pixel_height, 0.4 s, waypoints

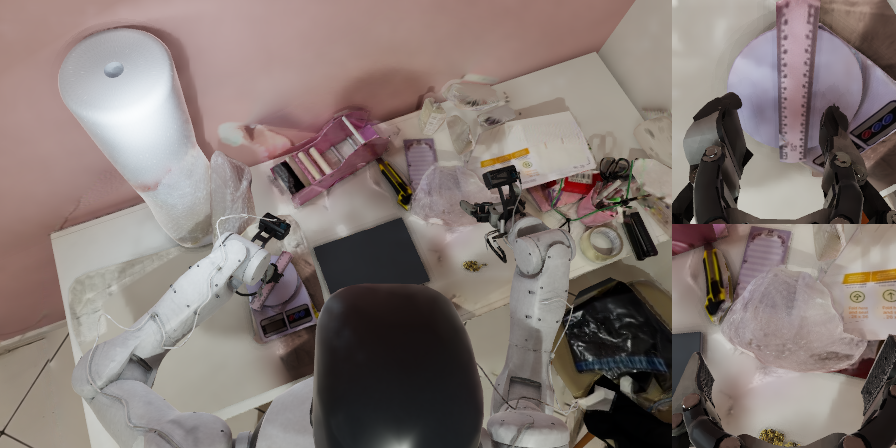R 368 1121 517, -26 57 78, 95 2 30, 120. L -157 1215 353, 9 98 18, 88 0 -48, 56. Camera 1295, 1 93 37, 100 -1 0

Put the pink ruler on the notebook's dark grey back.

L270271074497501502499
